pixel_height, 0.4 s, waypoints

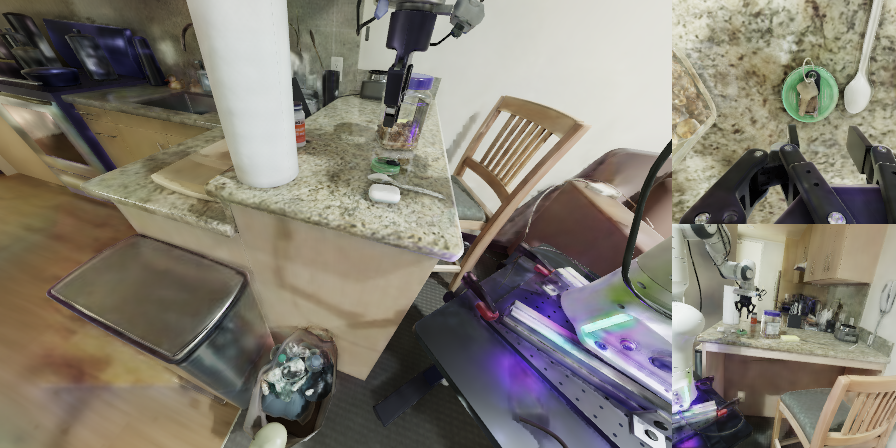R 126 127 489, 0 100 -2, -37 -2 -93, 44. Camera 239, 4 67 75, 100 -6 0

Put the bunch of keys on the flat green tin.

done
